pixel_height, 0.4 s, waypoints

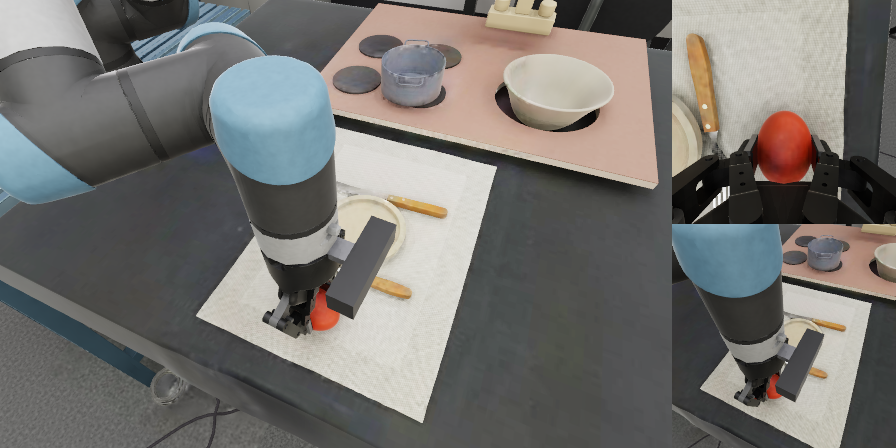R -48 425 202, 0 100 0, -46 0 -89, 44. Camera 466, -4 79 61, 100 5 0

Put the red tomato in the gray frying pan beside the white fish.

R312296066500500500460
